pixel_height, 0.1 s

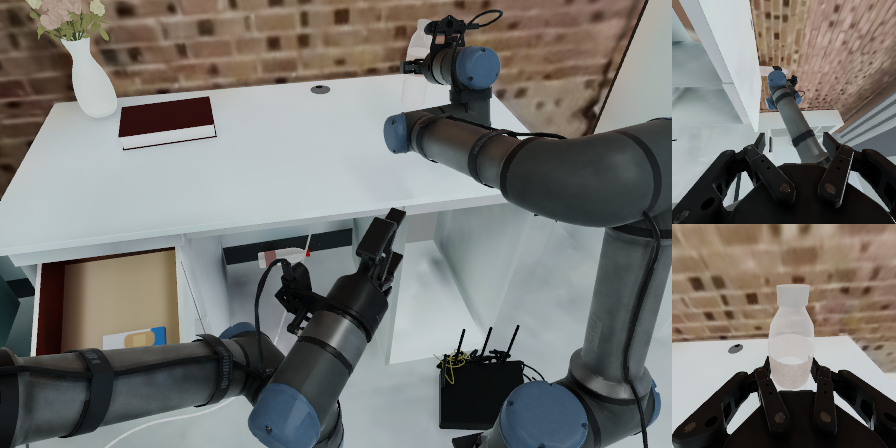R 200 471 1115, -21 37 91, 98 5 21, 59. L 88 453 491, 48 -12 87, -6 -99 -11, 87. Camera 603, 0 66 75, 100 0 0

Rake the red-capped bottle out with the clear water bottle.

R417071146486490516460 L398233151500500500500
